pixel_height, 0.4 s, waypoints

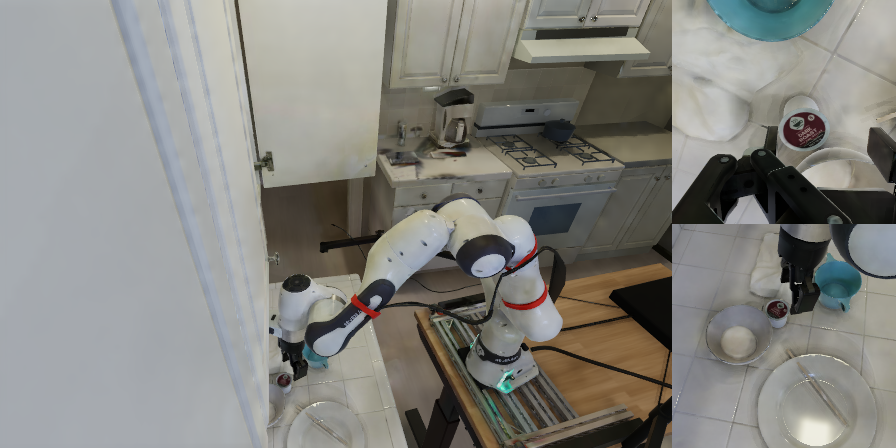R -134 981 599, -11 99 -7, 55 1 -84, 69. Camera 1082, 0 60 80, 100 0 0

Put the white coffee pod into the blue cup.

R283378064498496501500
